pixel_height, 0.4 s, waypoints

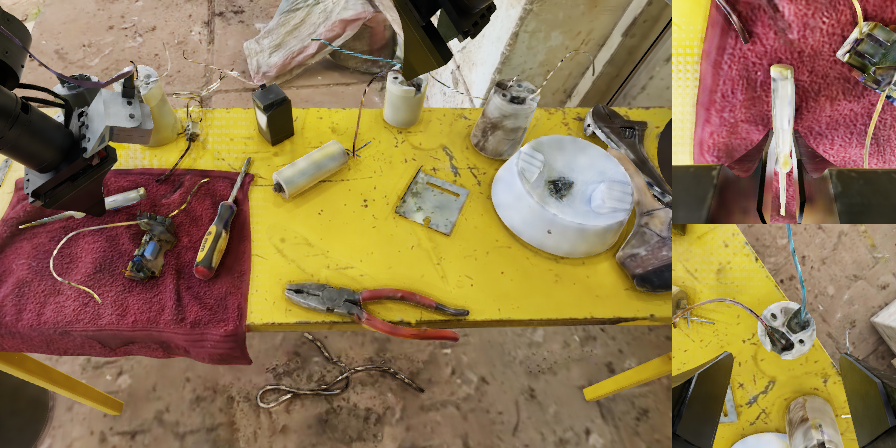R 128 356 504, -53 78 34, 56 2 83, 87. L -287 450 318, 40 91 14, 35 -1 -94, 14. Camera 479, 2 84 54, 100 -3 0

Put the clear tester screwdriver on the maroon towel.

R418063102500500500500 L097200031501500501525
